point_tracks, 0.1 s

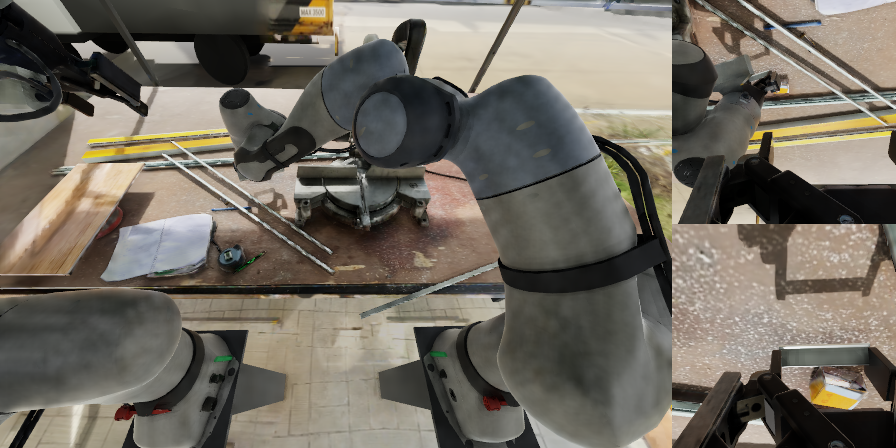R -284 -181 825, -16 31 94, -92 30 -25, 66. L -377 -195 386, -3 11 99, -100 1 -3, 88. Camera 611, 1 -59 -81
0: (253.6, 156.2, 0.713)
1: (271.2, 172.6, 0.836)
2: (248.0, 178.3, 0.814)
10: (26.7, 51.6, 0.267)
11: (88.1, 112.2, 0.384)
12: (151.9, 112.4, 0.388)

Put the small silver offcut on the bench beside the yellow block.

0: (253.1, 154.7, 0.717)
1: (265.1, 171.2, 0.837)
2: (252.9, 174.7, 0.825)
